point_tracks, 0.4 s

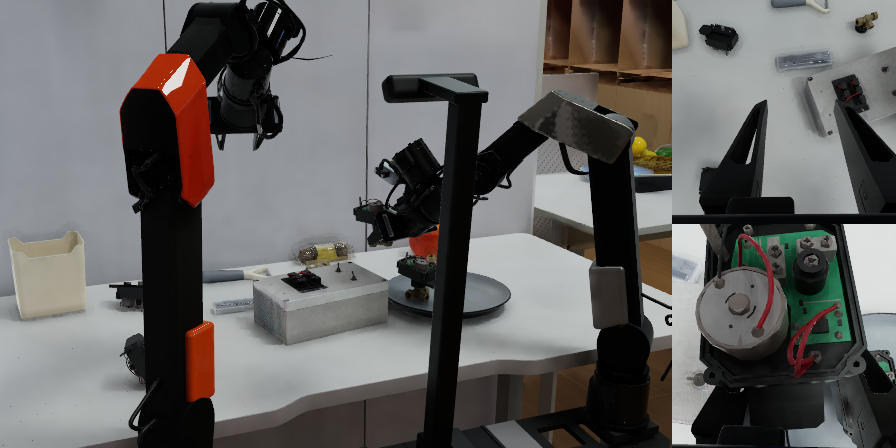R 80 24 1434, -49 36 79, 80 -17 58, 47. L -140 -116 1203, -17 43 89, 98 -5 21, 43. Camera 528, 0 -96 -26
0: (422.8, 211.7, 1.339)
1: (367.5, 241.4, 1.415)
2: (397.3, 234.3, 1.453)
10: (244.6, 96.4, 1.097)
11: (260.7, 143.0, 1.210)
12: (216.5, 144.2, 1.197)

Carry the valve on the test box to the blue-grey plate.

0: (447.5, 205.4, 1.383)
1: (392.8, 233.0, 1.458)
2: (414.0, 227.7, 1.491)
10: (244.5, 96.5, 1.097)
11: (260.9, 143.0, 1.210)
12: (216.2, 144.3, 1.197)
